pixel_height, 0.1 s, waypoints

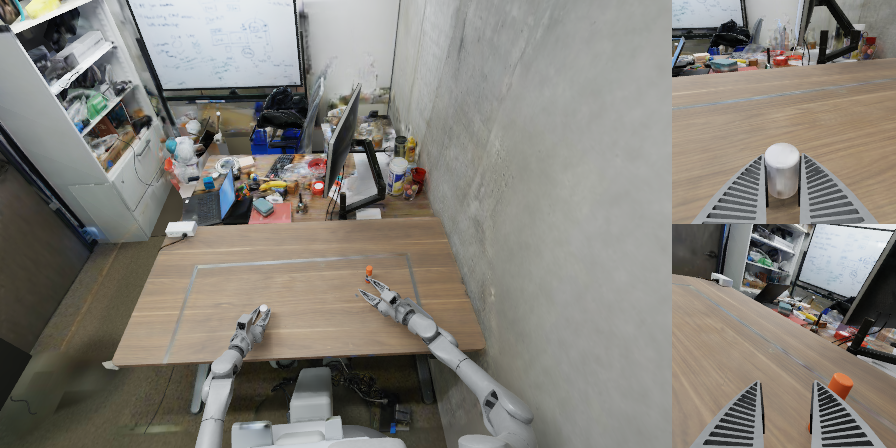R 108 1182 748, -59 30 75, 69 -29 66, 50. L -321 1232 667, 19 42 89, 98 -1 -21, 34. Camera 1286, -1 73 68, 100 2 0

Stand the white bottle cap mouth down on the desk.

R371283094487515513502 L264310054500501500495
